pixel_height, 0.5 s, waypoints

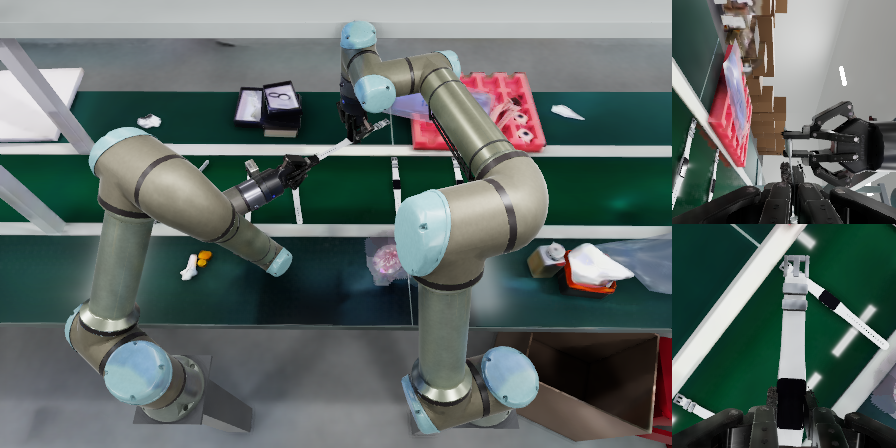R 43 846 781, 0 100 0, 58 0 -81, 23. L -65 853 705, 81 0 58, 0 -100 0, 4. Camera 1083, -1 86 51, 100 1 0

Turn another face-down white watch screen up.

R354144211500488500477 L291165227491499500547
